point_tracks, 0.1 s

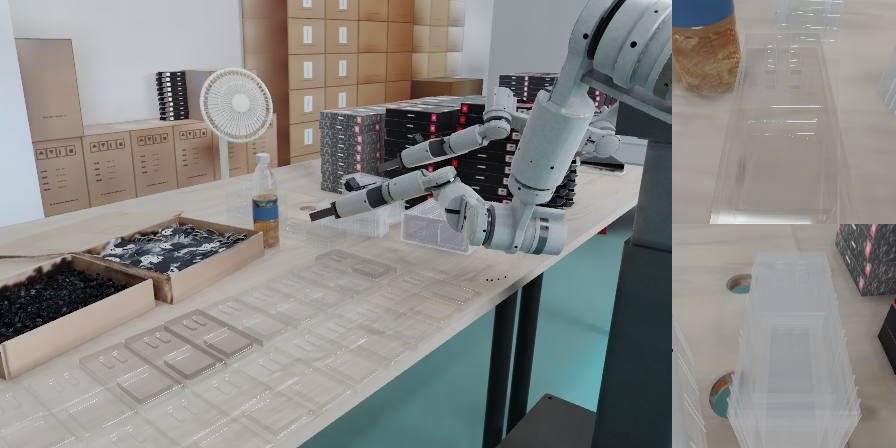R 161 -158 1504, -64 17 75, 72 -21 66, 94. L -16 -30 1335, -72 21 66, 62 -25 75, 94. Camera 478, 0 -95 -31
0: (430.5, 152.7, 1.414)
1: (381.9, 167.8, 1.467)
2: (409.7, 161.8, 1.542)
10: (367.6, 199.2, 1.256)
11: (343.8, 205.8, 1.378)
12: (313.7, 216.9, 1.293)

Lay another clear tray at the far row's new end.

0: (429.9, 152.0, 1.414)
1: (381.5, 167.1, 1.468)
2: (409.4, 161.0, 1.542)
10: (367.9, 199.7, 1.256)
11: (344.3, 206.2, 1.379)
12: (314.2, 217.5, 1.294)
